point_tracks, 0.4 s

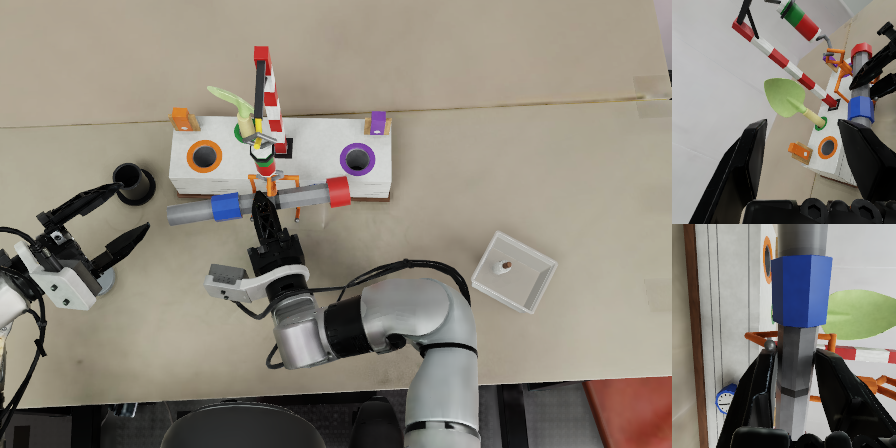R -93 -24 854, -32 -86 39, 0 -41 -91, 26. L -224 -15 737, 77 -58 28, 35 74 57, 53. Camera 924, 0 -29 -96
0: (290.0, 291.6, 0.807)
1: (263.3, 212.5, 0.875)
2: (259.5, 196.4, 0.834)
10: (27.1, 276.7, 0.703)
11: (144.4, 234.8, 0.758)
12: (109.0, 183.6, 0.716)

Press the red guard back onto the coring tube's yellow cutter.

0: (290.7, 292.1, 0.819)
1: (263.4, 209.8, 0.875)
2: (261.8, 202.9, 0.857)
10: (27.2, 276.9, 0.704)
11: (144.7, 235.2, 0.758)
12: (108.8, 183.4, 0.716)
